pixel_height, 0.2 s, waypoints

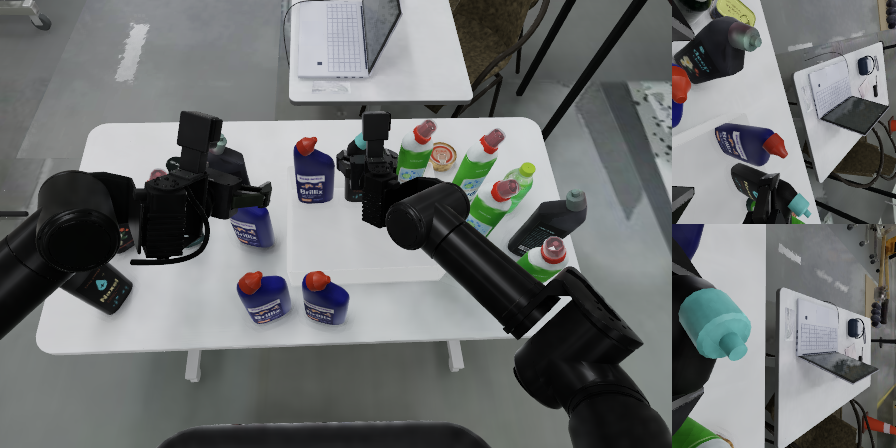R 78 693 538, -4 55 84, 100 0 5, 82. L -149 582 401, 26 64 72, 94 -1 -34, 107. Camera 851, 2 88 47, 100 -2 0

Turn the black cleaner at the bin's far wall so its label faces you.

R364156151500500500459 L241177269500500500499
